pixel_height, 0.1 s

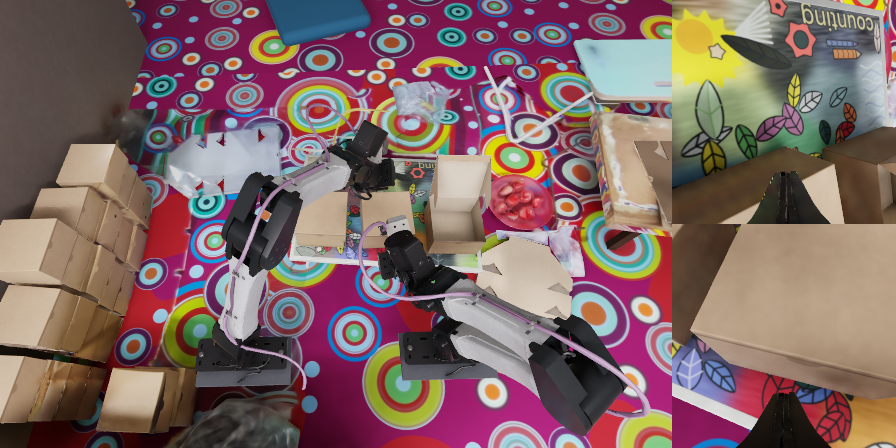R 113 844 371, -21 68 70, 96 0 28, 0. L 116 816 539, 53 79 31, 85 -50 -16, 0. Camera 919, -2 89 46, 100 2 0

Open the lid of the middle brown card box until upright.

R390248061501500500500 L388185089500499503500
